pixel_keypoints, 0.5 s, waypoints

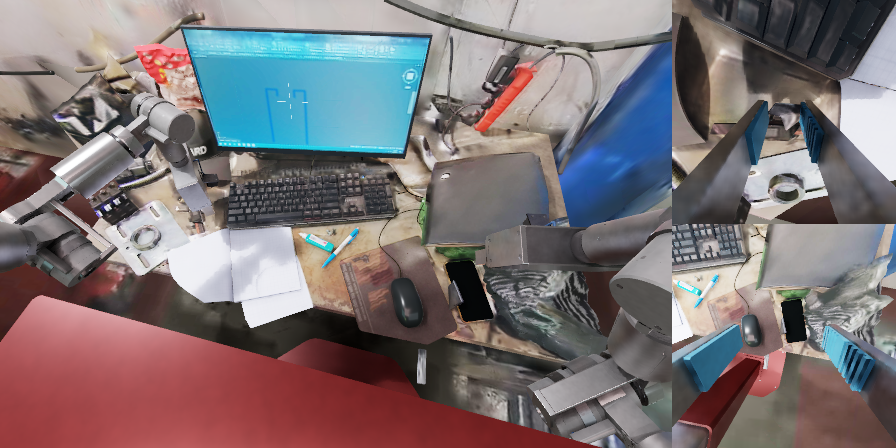R 275 55 513, 0 18 98, 100 4 -1, 74. L -330 -48 816, 0 51 86, 43 77 -46, 29. Base. Head 15 60. Camera 724, 1 -51 -86

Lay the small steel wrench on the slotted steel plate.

R722540500 L342425472365480479361464472 B500500500
